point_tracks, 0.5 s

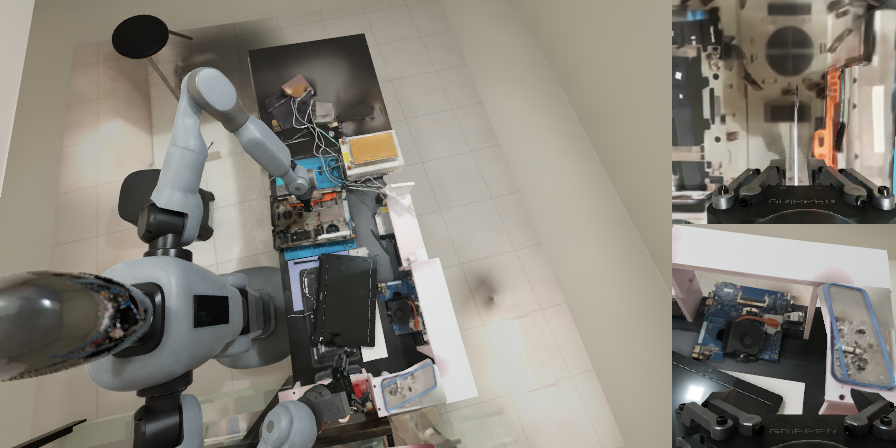R 74 406 775, 56 7 83, 31 90 -29, 102. L -113 -64 1214, 4 29 96, -14 -95 29, 19. Camera 1165, 0 -29 -96
0: (339.1, 389.4, 0.675)
1: (355.6, 348.4, 0.792)
2: (370.7, 395.1, 0.757)
10: (305.8, 198.8, 1.099)
11: (309.3, 204.9, 1.220)
12: (310.4, 213.4, 1.208)

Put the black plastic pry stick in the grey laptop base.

10: (313.1, 196.1, 1.052)
11: (317.9, 203.2, 1.172)
12: (317.5, 212.3, 1.160)
